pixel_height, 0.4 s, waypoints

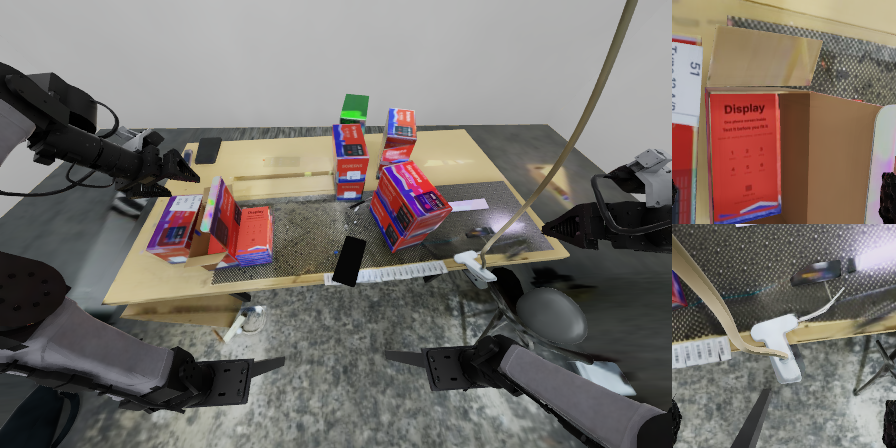R 437 284 174, -1 89 46, 100 3 -4, 94. L -374 337 327, 29 90 34, 92 -36 17, 93. Camera 546, 1 84 54, 100 -2 0

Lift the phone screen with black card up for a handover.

R540241253512479499500 L171162282519512527501
